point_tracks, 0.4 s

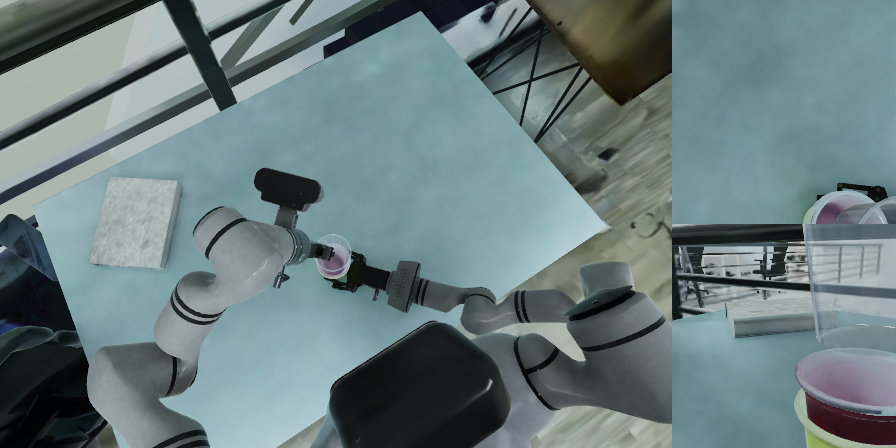R 0 102 831, -89 -20 42, 33 -91 26, 56. L -38 45 676, 21 7 97, 94 27 -22, 4. Camera 855, 0 -28 -96
0: (383.9, 281.0, 0.781)
1: (330.5, 282.8, 0.821)
2: (341.0, 252.3, 0.841)
10: (296.1, 246.9, 0.559)
11: (321.9, 249.2, 0.674)
12: (310.6, 245.7, 0.679)

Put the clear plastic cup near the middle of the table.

0: (383.9, 281.0, 0.781)
1: (330.8, 282.0, 0.822)
2: (340.8, 253.0, 0.840)
10: (294.2, 227.5, 0.549)
11: (318.0, 229.9, 0.665)
12: (306.7, 228.7, 0.669)
